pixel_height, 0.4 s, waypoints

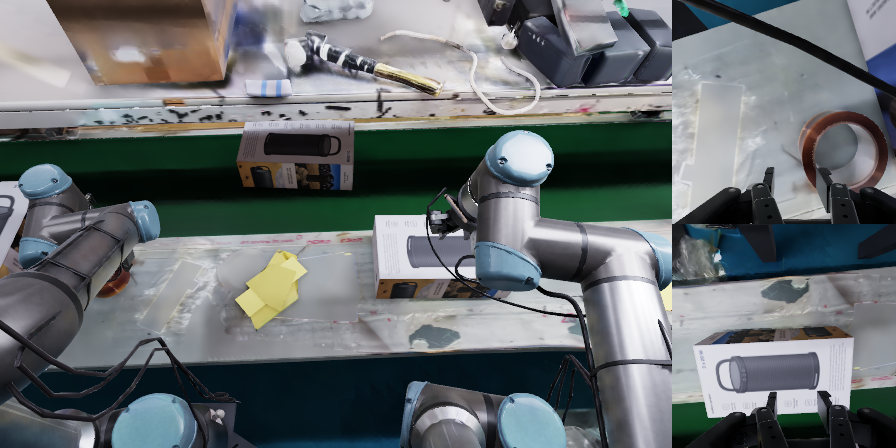R 231 681 435, -1 97 26, -100 -1 0, 44. L -526 882 477, 0 100 0, -97 0 26, 44. Camera 972, 0 83 56, 100 0 0

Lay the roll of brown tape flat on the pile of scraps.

R454233291500500500499 L115266088500500500499
